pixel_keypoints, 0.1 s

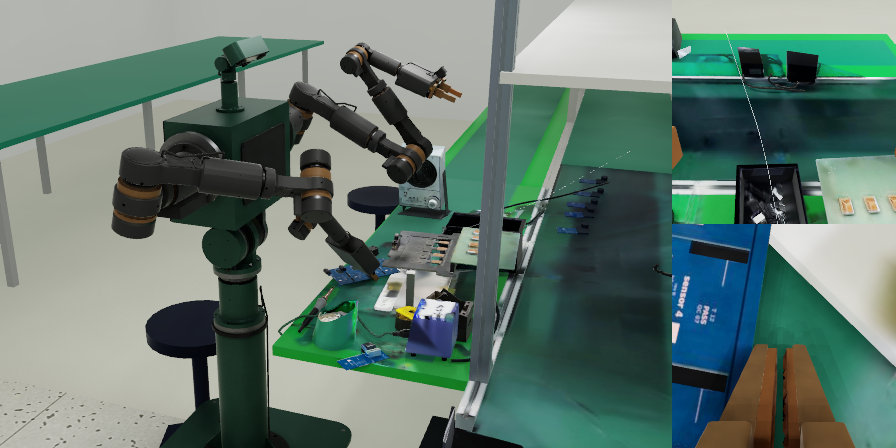R 101 140 2064, 55 65 52, 51 24 -83, 2. L 313 -339 2040, 87 45 -17, -34 31 -89, 72. Camera 857, 0 -94 -34

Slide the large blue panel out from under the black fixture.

R513535502536576500539579503 L577281500614314500620305500
